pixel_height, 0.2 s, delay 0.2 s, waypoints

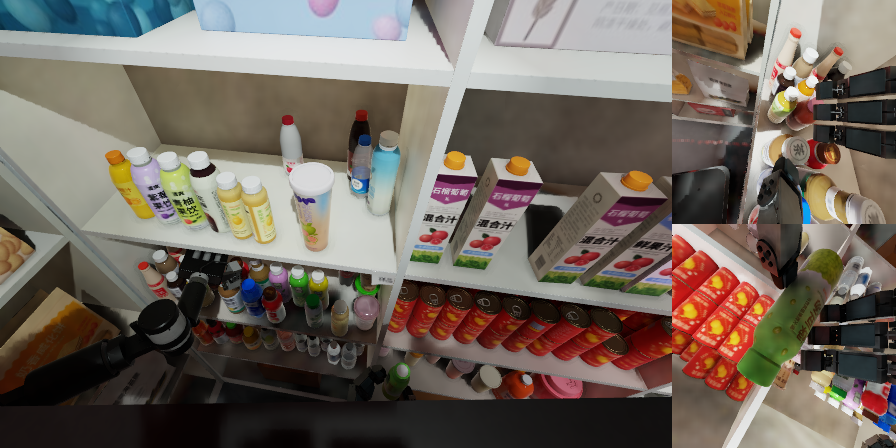R 163 875 214, 49 10 87, 87 6 -50, 27, tips -112 -59 135, -119 -122 125, -81 -124 123, -49 -130 117. L -341 755 479, -27 96 -11, -64 -10 76, 54, tips -109 62 134, -116 123 138, -92 142 135, -68 160 126. Base. Camera 951, 0 74 68, 100 0 0

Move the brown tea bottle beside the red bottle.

R395384076500500500498t501500500i500500501m499499501r500501500 L223277187500500500499t500500500i500500500m500499500r500500500
